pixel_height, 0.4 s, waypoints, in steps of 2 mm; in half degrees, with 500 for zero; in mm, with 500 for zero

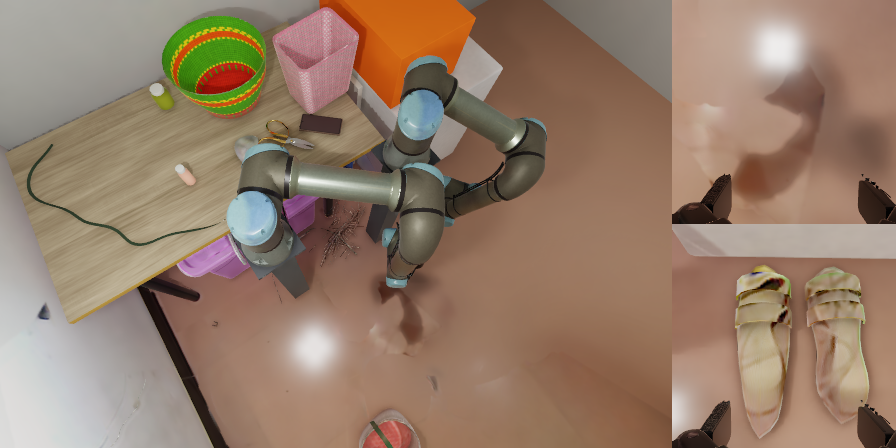R 544 1615 702, -18 95 26, 82 0 57, 88. L 324 1480 295, -3 96 -28, 55 25 80, 88. Camera 1777, 0 94 34, 100 0 0

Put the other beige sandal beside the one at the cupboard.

R444192112493502491500 L409275148500500500500
